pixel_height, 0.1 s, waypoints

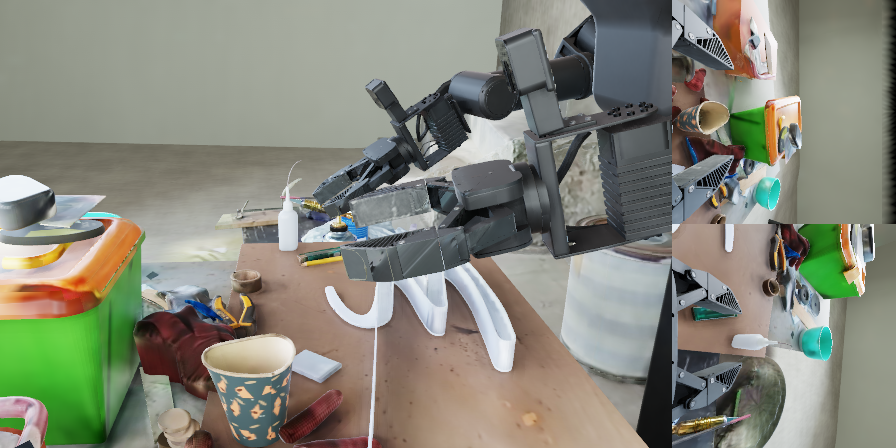R -23 307 980, -82 53 -22, -26 0 97, 69. L -6 176 463, -96 26 8, 8 0 100, 108. Camera 399, 0 33 94, 100 -1 0

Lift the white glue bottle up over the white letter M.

R321208084500501499501
